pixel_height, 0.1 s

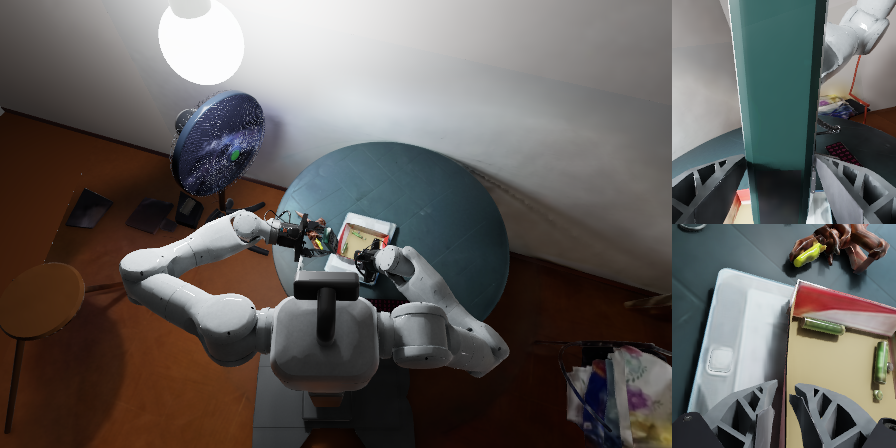R 110 1250 537, -40 83 38, 26 -29 92, 15. L 3 1072 518, 97 19 -12, -17 29 -94, 47. Camera 1305, 2 88 48, 100 -2 0

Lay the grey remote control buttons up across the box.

R360260075500500501541 L330243233500500500456
